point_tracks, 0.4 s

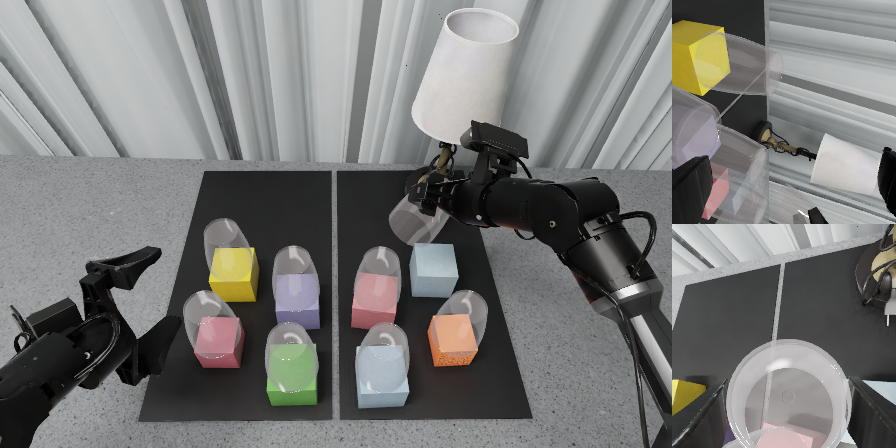R 145 -37 627, -38 -9 92, 90 18 39, 65. L -216 82 522, 33 -47 82, -6 -87 -48, 99. Camera 699, 0 -63 -77
0: (495.2, 202.6, 0.517)
1: (411.3, 192.8, 0.611)
2: (458.8, 204.6, 0.644)
10: (77.0, 365.4, 0.424)
11: (144.7, 250.3, 0.494)
12: (170.0, 329.1, 0.551)

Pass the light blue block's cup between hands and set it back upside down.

0: (491.4, 226.9, 0.560)
1: (424.4, 226.4, 0.669)
2: (471.2, 215.7, 0.685)
10: (81.7, 360.2, 0.433)
11: (148.7, 249.3, 0.505)
12: (171.0, 328.2, 0.560)
